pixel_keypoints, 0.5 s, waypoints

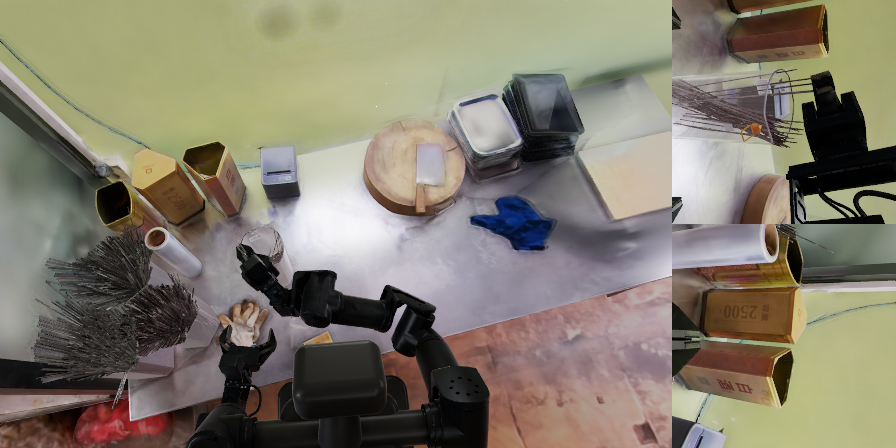R -256 73 1111, -61 -58 54, 76 -63 17, 2. L -229 272 1108, 9 -80 60, 100 7 -5, 107. Camera 1373, -2 -39 -92

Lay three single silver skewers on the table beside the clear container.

R418539298389495311394489310
